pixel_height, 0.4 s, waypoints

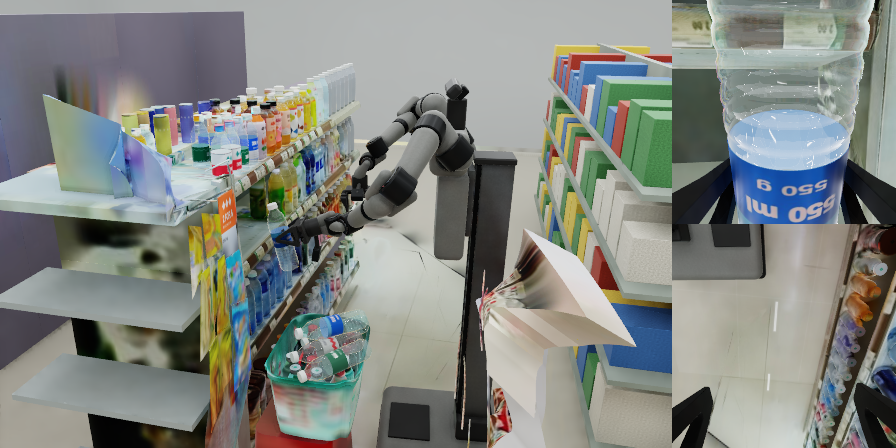R 89 697 2037, 3 100 -1, -99 3 14, 89. L -174 682 1754, -94 32 13, -14 0 -99, 59. Camera 779, 0 34 94, 100 0 0

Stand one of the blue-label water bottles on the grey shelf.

R360212082500500500499 L277229119501501506460
